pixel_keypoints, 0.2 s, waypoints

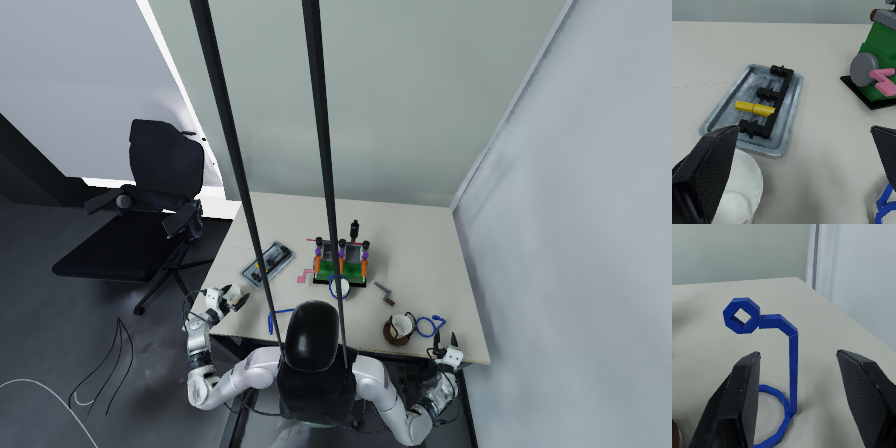R 384 387 893, 27 -74 62, 96 23 -15, 44. L -354 243 921, 45 -49 75, 89 26 -36, 81. Camera 1026, 2 -63 -77

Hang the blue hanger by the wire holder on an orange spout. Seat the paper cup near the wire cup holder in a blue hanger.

R608719500601660499616666501 L362653501400621515375606504
